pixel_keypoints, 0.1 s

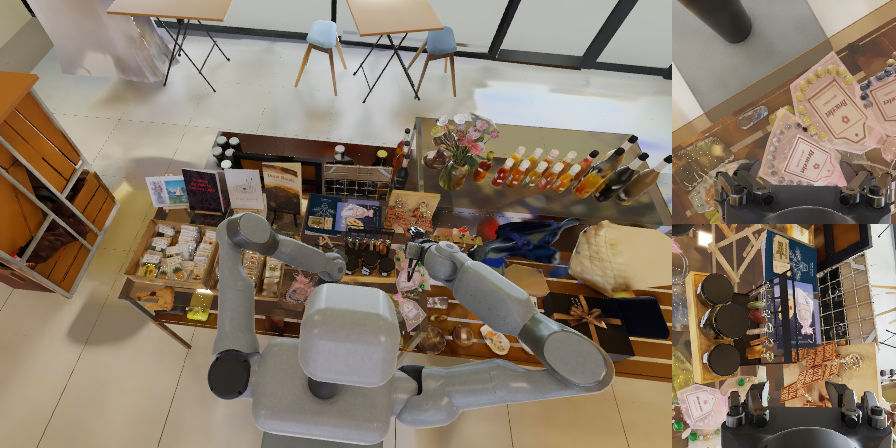R 240 54 1229, -13 -13 98, 15 -98 -11, 63. L -22 283 1441, -3 53 85, -81 -51 29, 88. Camera 1395, 3 -53 -85

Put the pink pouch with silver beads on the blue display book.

R582533500568539500572508500 L495589507485597506505617508
